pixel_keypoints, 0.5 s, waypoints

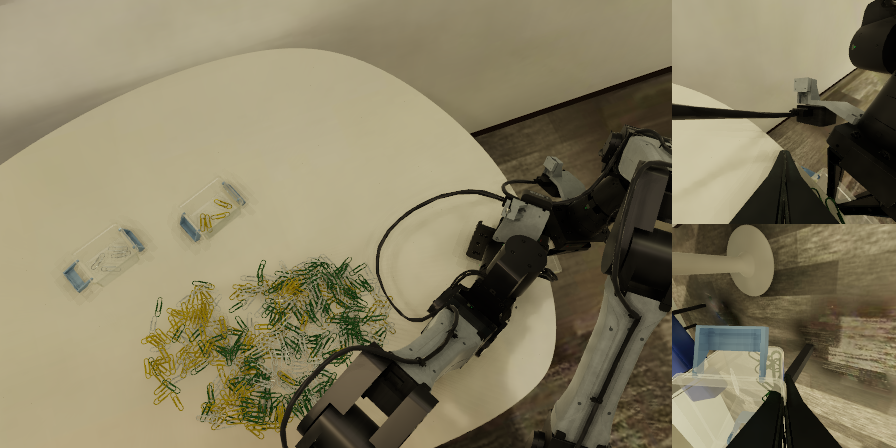R 318 39 1243, -46 49 74, 84 -1 54, 2. L 266 -18 1180, 34 -67 66, 93 34 -13, 0. Camera 1100, 0 -37 -93

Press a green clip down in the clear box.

R759479500701538501709537499 L681581501694501509681495508
